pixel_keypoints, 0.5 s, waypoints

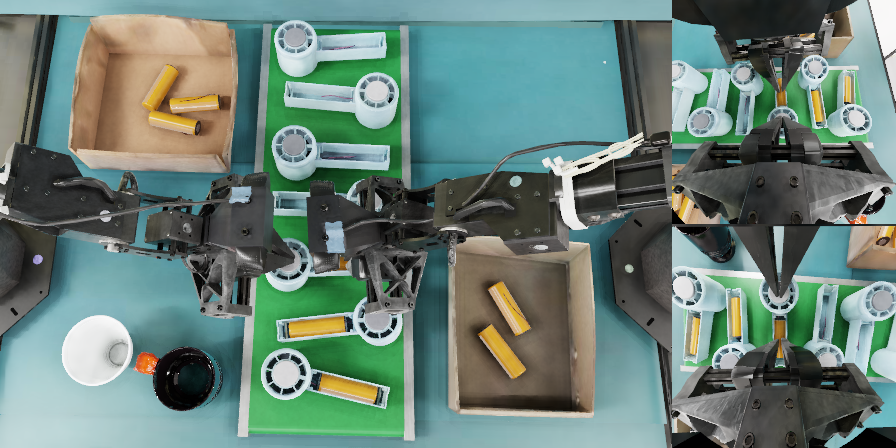R 22 45 728, -44 27 86, -6 -96 27, 0. L -63 40 698, 67 22 71, -2 96 -28, 0. Camera 781, -1 -27 -96

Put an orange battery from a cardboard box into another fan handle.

R612463403540515410540489411 L302401429378450473372423475
